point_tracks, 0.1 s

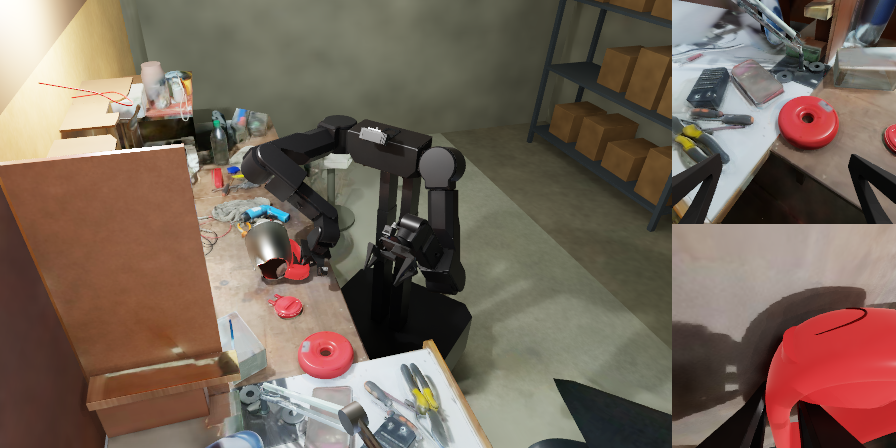R -106 136 1672, -46 63 63, -85 -12 -51, 22. L 122 137 1337, -56 77 -31, -75 -31 58, 99. Base. Camera 1077, 0 -83 -56
0: (320.1, 242.9, 1.597)
1: (309.8, 264.8, 1.683)
2: (298.8, 263.9, 1.662)
10: (404.6, 240.1, 1.374)
11: (364.1, 266.8, 1.372)
12: (399.7, 283.3, 1.302)
base: (0.000, 0.000, 0.000)

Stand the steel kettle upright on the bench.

0: (319.9, 241.2, 1.596)
1: (307.1, 263.1, 1.676)
2: (301.8, 262.7, 1.666)
